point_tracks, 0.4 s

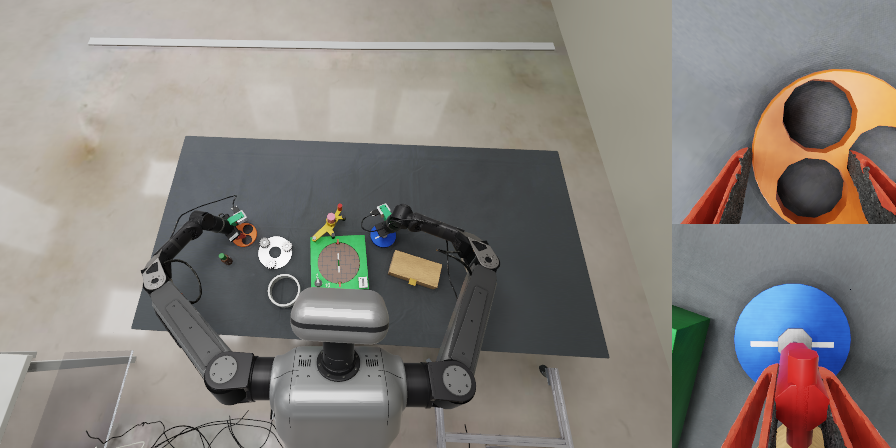R 201 28 1223, -5 20 98, 92 -36 12, 22. L -406 28 1290, 28 17 95, 58 76 -31, 59. Camera 1225, 0 -37 -93
0: (393.5, 225.3, 1.105)
1: (381.7, 233.0, 1.220)
2: (391.2, 229.2, 1.226)
10: (221.3, 226.2, 1.177)
11: (244.0, 238.0, 1.278)
12: (234.9, 223.6, 1.302)

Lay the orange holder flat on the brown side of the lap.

0: (393.6, 225.3, 1.105)
1: (384.2, 232.1, 1.222)
2: (388.8, 230.2, 1.224)
10: (217.9, 223.2, 1.148)
11: (239.1, 231.5, 1.255)
12: (234.4, 224.3, 1.267)
